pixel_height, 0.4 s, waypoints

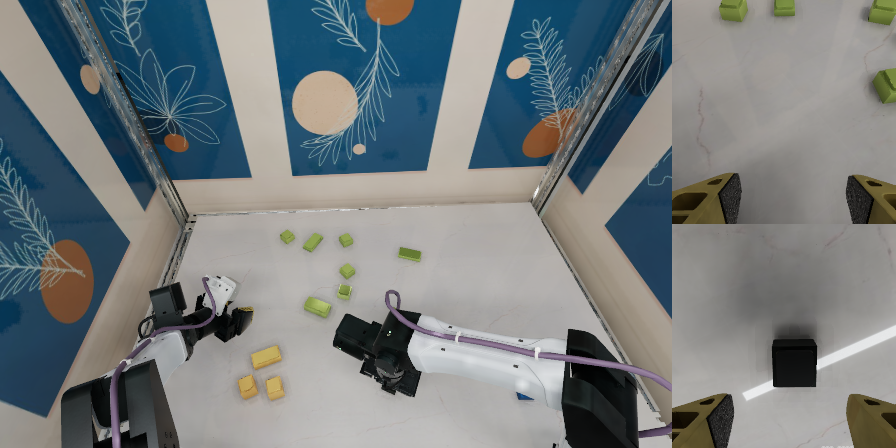R 94 742 258, 10 98 19, 91 -1 -41, 56. L -248 733 416, 46 56 69, 84 -1 -55, 55. Camera 814, -2 74 68, 100 3 0

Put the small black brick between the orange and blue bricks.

R392373084500500502499 L240306081500500500501
